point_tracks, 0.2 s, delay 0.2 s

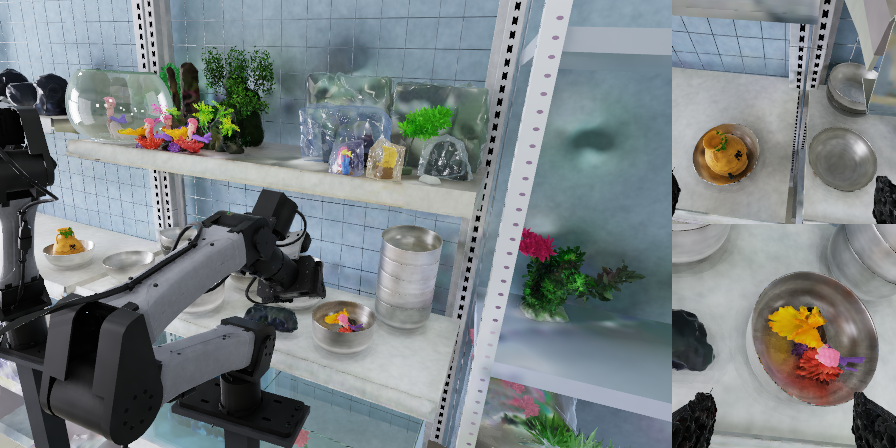R -57 133 776, 37 50 79, 93 -17 -33, 68. L -674 -138 914, 22 26 94, 95 17 -27, 94. Camera 507, 5 -95 -31
0: (275.2, 268.3, 0.681)
1: (285.2, 296.8, 0.790)
2: (327.1, 291.5, 0.761)
10: (-20.9, 137.8, 0.801)
11: (54.5, 165.5, 0.899)
12: (16.3, 159.2, 0.930)

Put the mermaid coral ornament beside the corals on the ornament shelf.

0: (308.2, 274.8, 0.692)
1: (299.8, 297.7, 0.802)
2: (342.3, 283.9, 0.800)
